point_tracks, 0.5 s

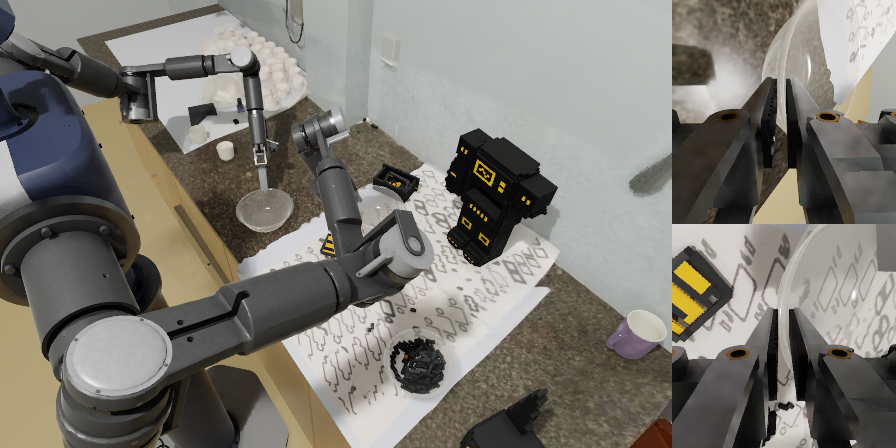R 46 -19 1145, 34 44 83, 76 -65 3, 7. L -202 -108 1266, 11 99 4, 11 3 -99, 6. Camera 933, 0 -67 -74
0: (338.4, 193.1, 1.046)
1: (350.1, 220.0, 1.145)
2: (358.2, 213.0, 1.146)
10: (259.2, 143.1, 1.262)
11: (263.9, 185.5, 1.253)
12: (264.4, 186.0, 1.279)

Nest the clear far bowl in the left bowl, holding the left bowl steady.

0: (338.6, 191.2, 1.041)
1: (350.8, 217.8, 1.140)
2: (357.7, 211.9, 1.141)
10: (259.2, 143.0, 1.262)
11: (264.0, 185.5, 1.255)
12: (264.4, 186.0, 1.277)
